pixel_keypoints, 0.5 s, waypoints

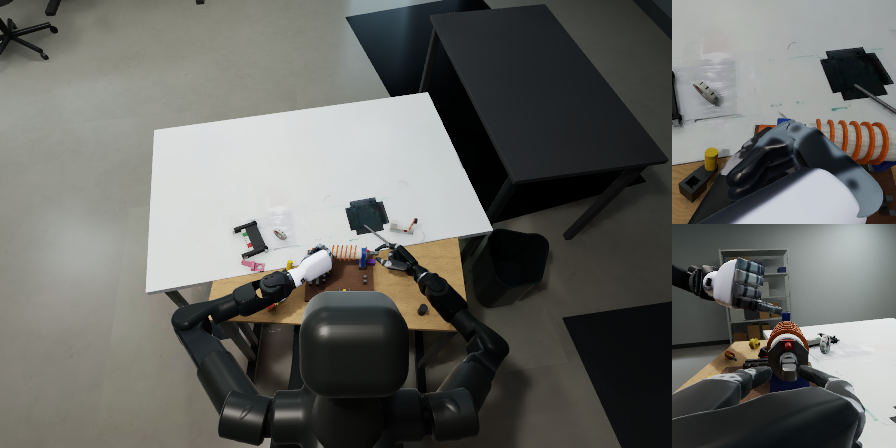R 138 101 1318, -99 -8 -8, 2 -82 58, 23, tips -22 107 164, -24 151 180, -27 98 112, -47 103 114, -64 103 107. L -51 84 1282, 0 -30 95, 100 -4 -1, 21, tips 47 112 157, 49 158 162, 42 111 103, 62 113 95, 77 117 89. Camera 1272, 0 -52 -85

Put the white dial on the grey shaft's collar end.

R630585365590601412590575411t500500500i500499500m500500500 L462515532469514535455525529t500500500i500500500
